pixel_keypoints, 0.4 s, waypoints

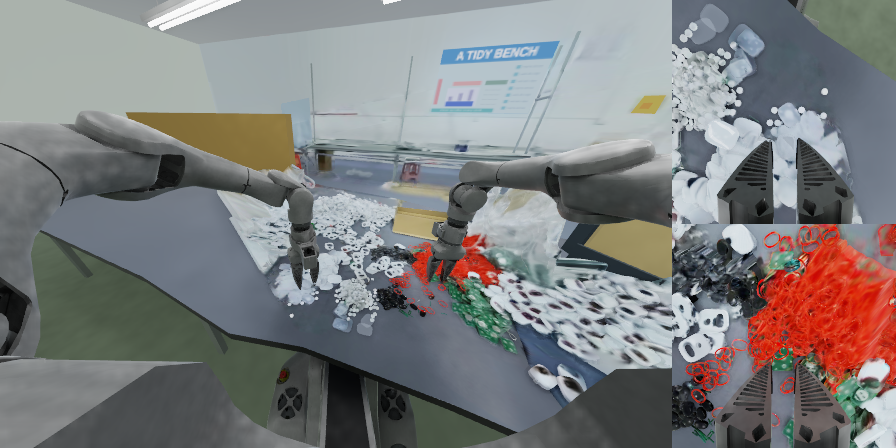R 386 206 743, -1 87 50, 100 1 1, 41. L -107 216 704, -1 87 49, -93 17 -32, 43. Base. Camera 561, 1 -87 -50

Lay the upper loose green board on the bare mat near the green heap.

R609543498590579498609580499 L470550500462592497481584502 B500500500
